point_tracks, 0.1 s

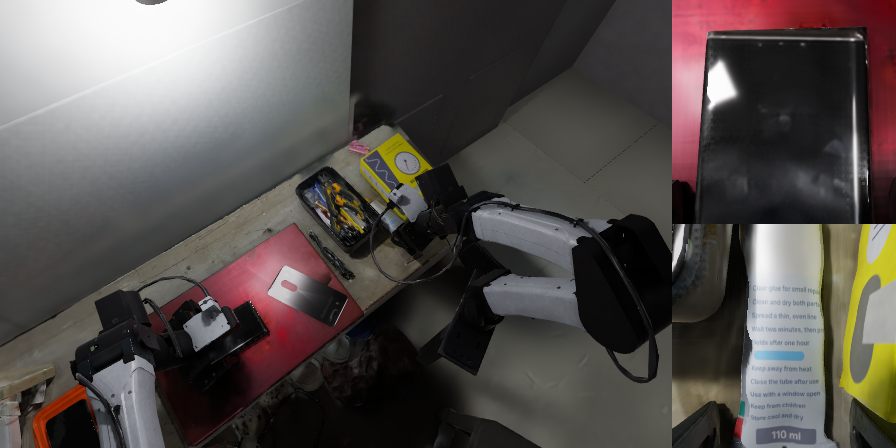R 158 16 837, -34 16 93, 69 -63 36, 66. L -220 219 693, 42 12 90, 58 73 -37, 98. Camera 759, 0 -48 -88
0: (435.5, 222.7, 0.726)
1: (392.9, 243.1, 0.822)
2: (416.1, 219.3, 0.852)
10: (167.9, 350.7, 0.585)
11: (235.3, 365.7, 0.671)
12: (206.4, 313.4, 0.715)

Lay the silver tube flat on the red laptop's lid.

0: (435.3, 222.7, 0.726)
1: (397.0, 238.9, 0.827)
2: (412.1, 223.3, 0.847)
10: (167.2, 350.0, 0.584)
11: (229.9, 356.2, 0.677)
12: (210.3, 320.7, 0.707)
